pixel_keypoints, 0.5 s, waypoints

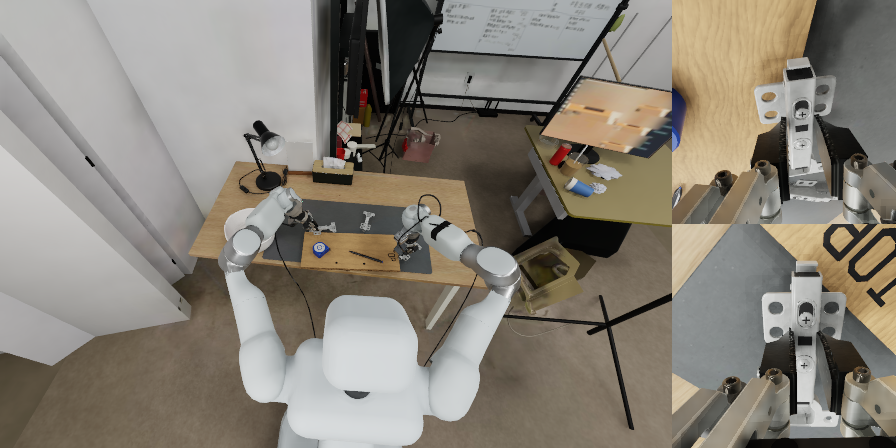R 323 134 1315, 10 49 86, -67 -61 42, 16. L -91 19 1385, 47 40 79, -18 -83 52, 16. Camera 1162, 2 -62 -79

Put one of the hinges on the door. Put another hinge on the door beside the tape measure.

R547507517548527519547521514 L459496497474511487474517493
